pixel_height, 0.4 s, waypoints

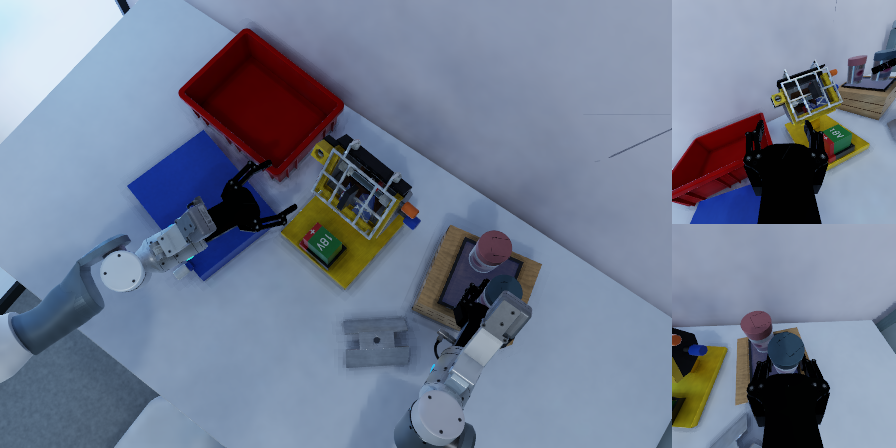R 241 905 159, 51 51 70, 81 0 -59, 47. L -91 898 332, 86 0 52, 50 27 -83, 72. Camera 1030, 0 96 29, 100 0 0

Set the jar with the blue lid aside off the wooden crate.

R501294147501500499455
